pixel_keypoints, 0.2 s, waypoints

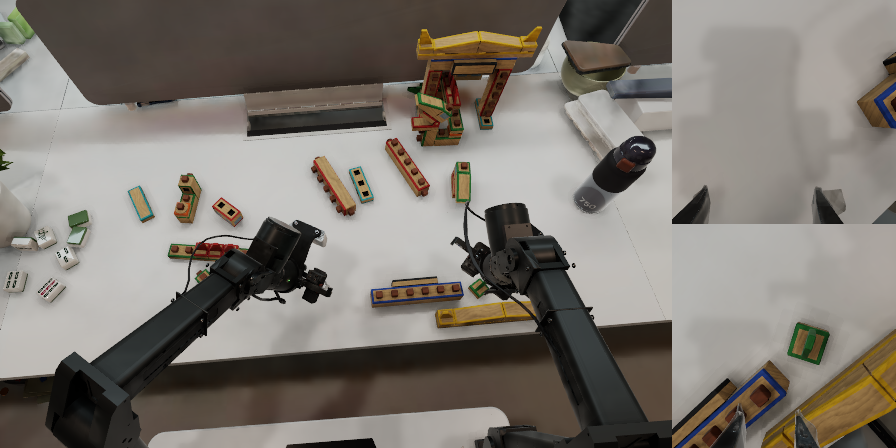R 281 95 821, 8 19 98, 78 60 -19, 25. L -52 107 858, 42 16 89, 83 34 -45, 49. Camera 903, -2 -46 -89

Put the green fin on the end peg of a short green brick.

R656559556642568545656591538 L387563496422565527388584489
